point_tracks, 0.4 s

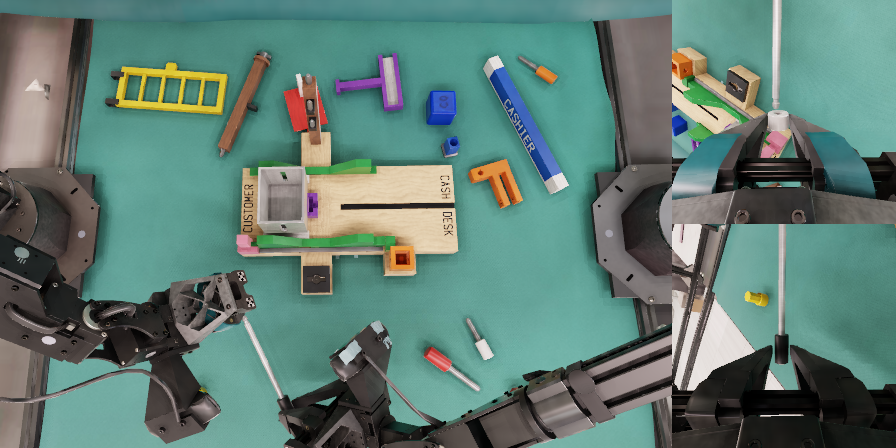R -54 237 572, -78 8 62, 58 -27 77, 14. L -126 105 583, 46 6 88, -81 42 40, 20. Camera 673, 0 -22 -98
0: (372.6, 431.9, 0.498)
1: (284.4, 420.2, 0.559)
2: (302.2, 404.1, 0.585)
10: (162.8, 317.5, 0.477)
11: (226.5, 311.4, 0.591)
12: (249.2, 300.3, 0.575)

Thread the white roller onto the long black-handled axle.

0: (372.6, 432.1, 0.497)
1: (288.2, 416.9, 0.564)
2: (298.6, 407.5, 0.580)
10: (166.4, 329.5, 0.472)
11: (232.2, 321.7, 0.585)
12: (252.9, 311.8, 0.570)
